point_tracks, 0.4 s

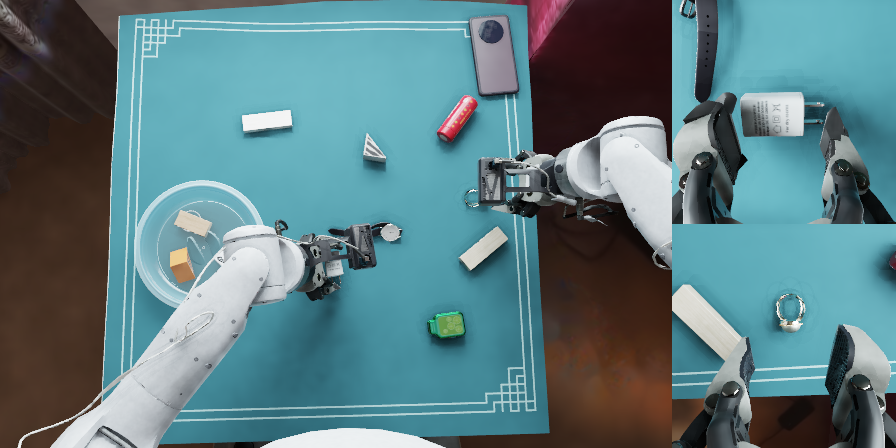R 272 -57 924, -47 10 88, 2 -99 13, 56. L -10 77 957, 41 7 91, 17 97 -15, 58. Camera 992, 0 -15 -99
0: (555.4, 177.3, 0.818)
1: (497.4, 212.3, 0.919)
2: (496.7, 167.8, 0.929)
10: (297.6, 268.2, 0.848)
11: (333.9, 290.3, 0.951)
12: (326.3, 246.0, 0.963)

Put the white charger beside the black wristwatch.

0: (553.6, 173.3, 0.826)
1: (499.9, 211.9, 0.927)
2: (495.7, 168.0, 0.938)
10: (300.3, 265.8, 0.856)
11: (333.9, 276.5, 0.963)
12: (330.4, 255.4, 0.968)
